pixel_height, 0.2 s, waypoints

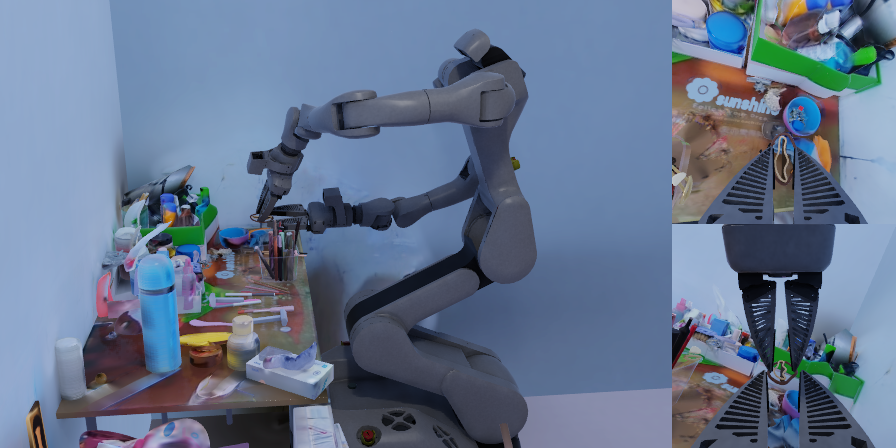R -189 727 2043, -98 -3 -21, -18 -38 91, 41. L -217 710 2028, -38 87 30, -19 -40 90, 25. Camera 838, 0 34 94, 100 0 0

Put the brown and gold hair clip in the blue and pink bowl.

R270218111500500500501 L261214128500500500495
